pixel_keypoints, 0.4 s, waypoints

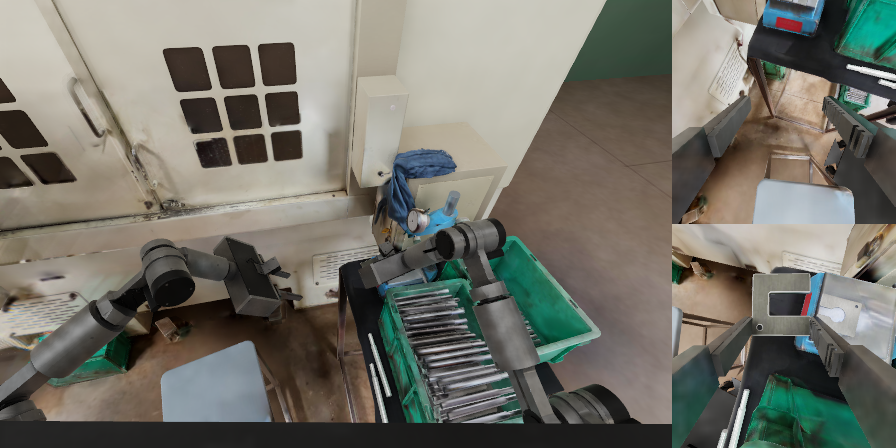R 103 119 784, -24 28 93, 89 -31 32, 45. L -103 142 732, 55 31 78, 49 64 -60, 60. Base. Camera 773, 2 -69 -72

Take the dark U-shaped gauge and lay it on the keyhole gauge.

R566563555542574561562569544 L416578500463614498448571503 B500500501
